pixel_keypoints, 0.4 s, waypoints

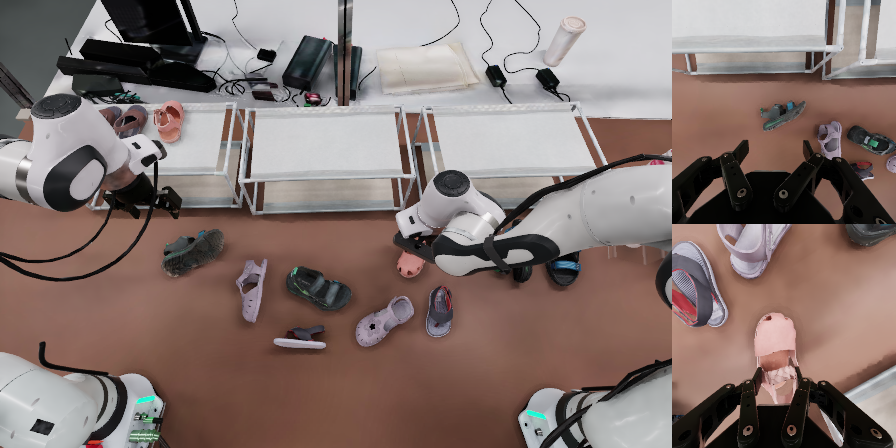R 238 58 1050, 0 42 91, -88 -43 20, 55. L -425 -19 866, 0 45 89, 100 0 -1, 85. Camera 1012, 0 -46 -89

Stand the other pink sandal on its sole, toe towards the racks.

R576511500572546498565530498 L298447501346488500300488500
